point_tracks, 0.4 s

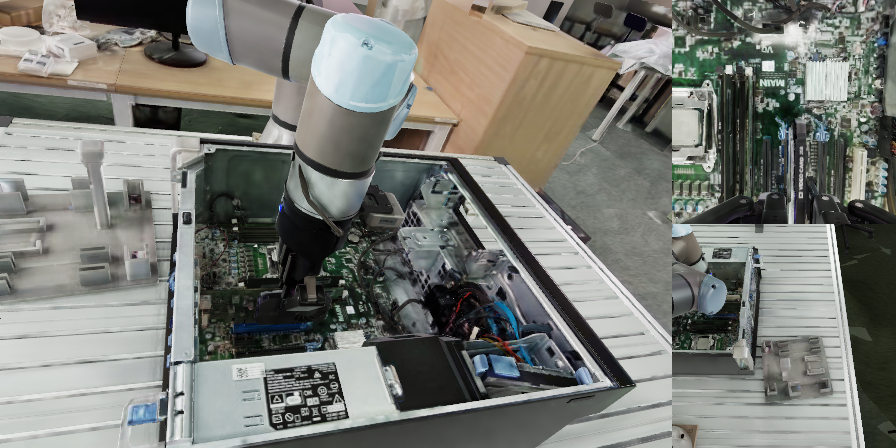R -60 94 503, -28 74 61, 22 67 -71, 17. Camera 491, 23 -74 -63
0: (311.6, 228.8, 0.429)
1: (285.3, 289.0, 0.516)
2: (289.5, 312.9, 0.490)

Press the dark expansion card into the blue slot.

0: (310.7, 232.3, 0.432)
1: (285.5, 296.8, 0.513)
2: (287.8, 310.0, 0.498)
